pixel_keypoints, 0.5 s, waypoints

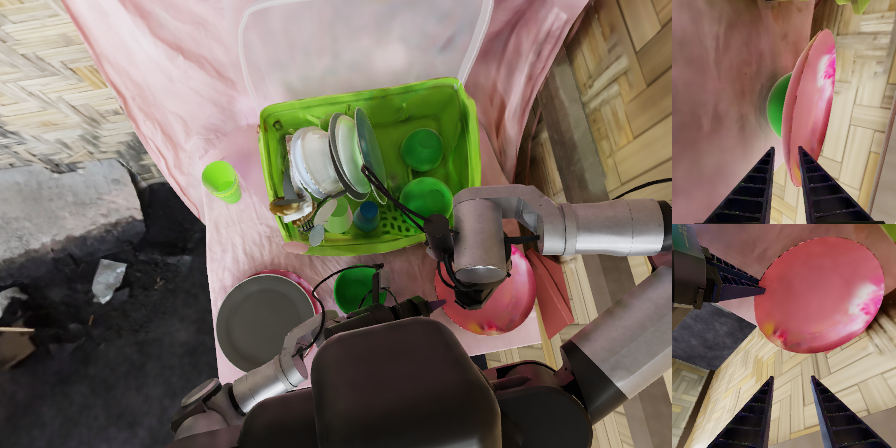R 288 132 841, 27 40 87, 63 -76 15, 40. L 228 176 981, 81 -22 54, 43 -40 -81, 25. Camera 1076, 0 -25 -97

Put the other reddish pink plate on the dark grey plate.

R651575500640623499660583500 L565643503607615513602617492
